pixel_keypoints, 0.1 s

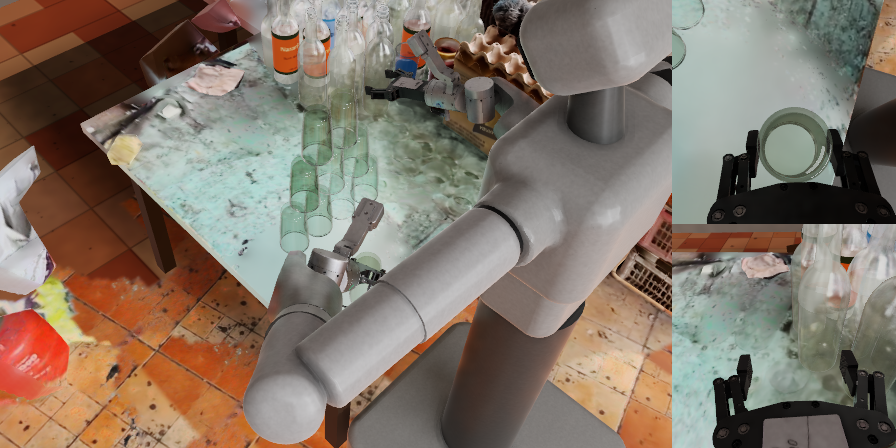R 102 -321 1555, -77 -28 58, 61 -58 53, 70. L 57 84 1294, 31 -1 95, 90 34 -29, 54. Camera 1176, 2 -64 -76

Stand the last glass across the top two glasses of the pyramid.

L509525483544529486512511483
